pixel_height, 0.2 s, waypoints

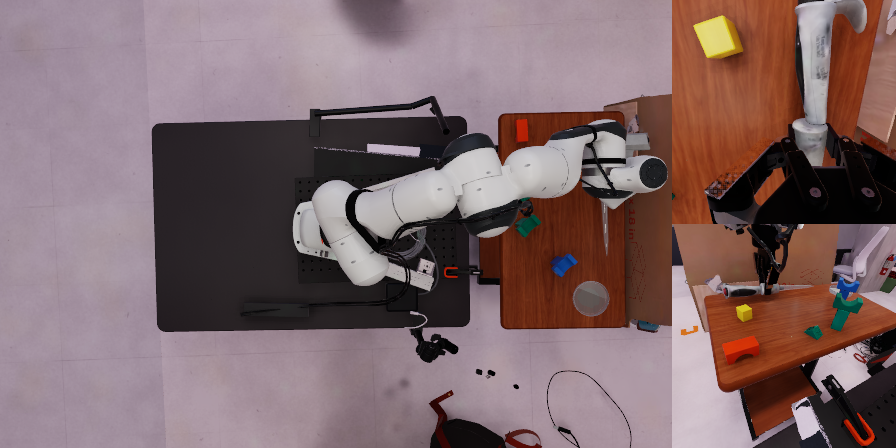R 674 1984 70, 2 100 0, 100 -2 5, 37. Camera 2018, -3 100 -3, 100 3 0

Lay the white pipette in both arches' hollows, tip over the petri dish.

R596190095499485501463
